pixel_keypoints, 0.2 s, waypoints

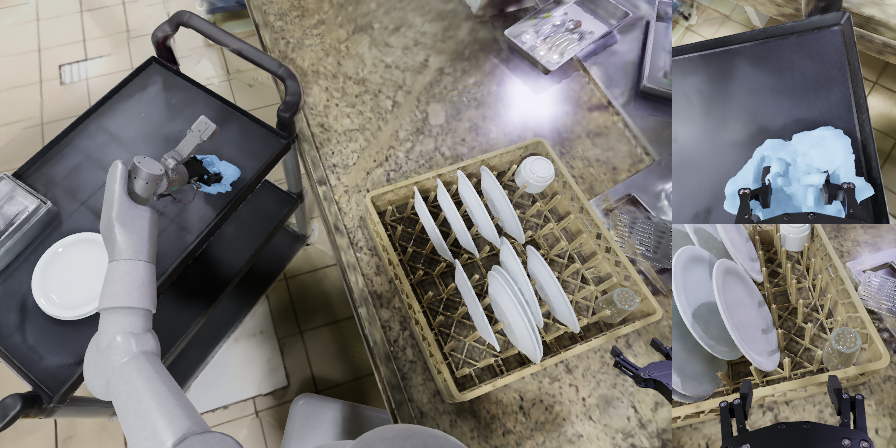R 544 228 787, -16 -49 86, 98 -17 8, 71. L -313 -137 1084, 24 -23 94, 80 60 -6, 43. Camera 1026, 0 -42 -91

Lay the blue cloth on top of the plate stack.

L340410460373406464367399462
